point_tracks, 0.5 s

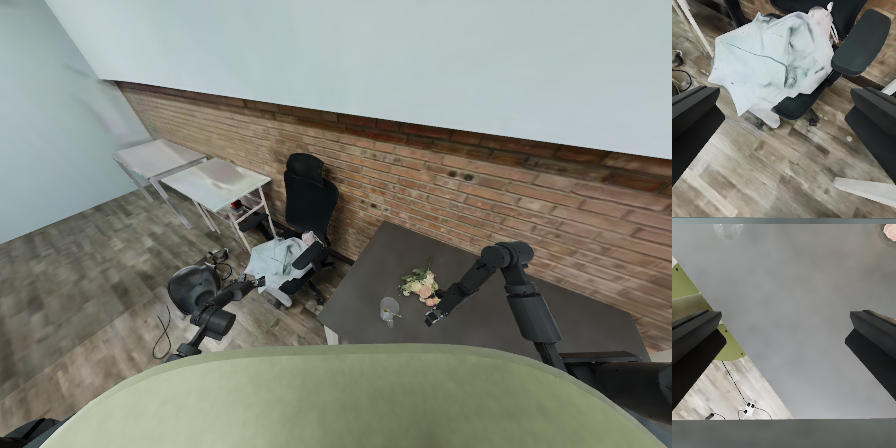R 365 345 685, -10 78 62, 89 -20 40, 78. L -384 256 884, 2 -2 100, 100 -3 -2, 78. Base. Camera 931, -2 -73 -69
0: (452.4, 301.6, 0.610)
1: (426.9, 324.3, 0.665)
2: (445.1, 313.4, 0.705)
10: (240.8, 287.5, 0.764)
11: (264.6, 278.1, 0.883)
12: (244.1, 278.6, 0.885)
base: (0.000, 0.000, 0.000)

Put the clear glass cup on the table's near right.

0: (452.4, 301.6, 0.610)
1: (426.9, 324.3, 0.665)
2: (445.1, 313.4, 0.704)
base: (0.025, 0.004, 0.038)
